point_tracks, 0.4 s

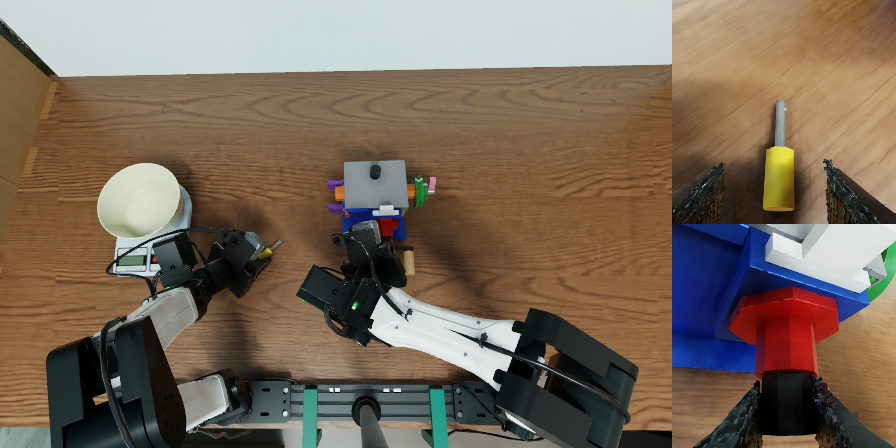R 89 41 723, 31 -55 77, 85 -20 -49, 24. L -162 64 802, 54 -30 78, 73 64 -26, 40. Camera 799, -4 -34 -94
0: (367.7, 289.4, 0.630)
1: (373.1, 247.8, 0.734)
2: (394.2, 243.8, 0.713)
10: (212.8, 278.4, 0.708)
11: (268.3, 264.2, 0.794)
12: (248.9, 245.4, 0.809)

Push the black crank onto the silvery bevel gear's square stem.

0: (381.6, 287.4, 0.618)
1: (381.7, 245.4, 0.720)
2: (392.3, 244.2, 0.714)
10: (213.0, 279.4, 0.711)
11: (268.9, 266.1, 0.796)
12: (249.7, 247.0, 0.813)
